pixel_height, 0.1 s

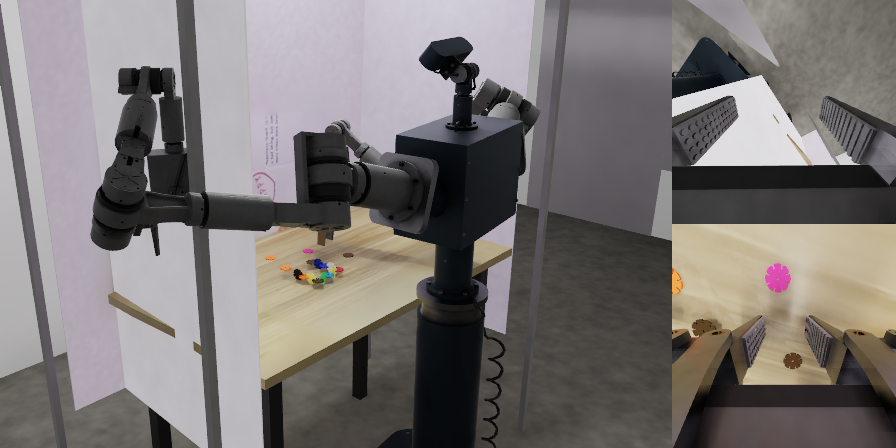R -31 791 2043, -7 100 3, 43 1 90, 43. L -294 529 1296, 0 100 1, -97 0 -22, 81. Camera 840, 0 34 94, 100 0 0

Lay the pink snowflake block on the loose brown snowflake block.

R313238046501498499501 L182252311
